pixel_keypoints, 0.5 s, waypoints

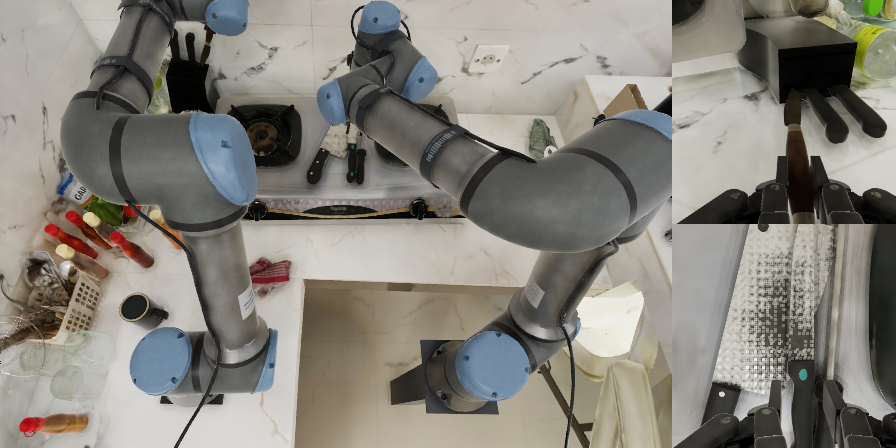R 48 -246 965, -11 45 89, 99 10 8, 30. L -313 -498 936, -42 8 90, -89 -22 -40, 17. Camera 941, 2 -46 -89

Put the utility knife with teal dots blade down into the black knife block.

R522333557507378552525381550 L380168517371208520379214512
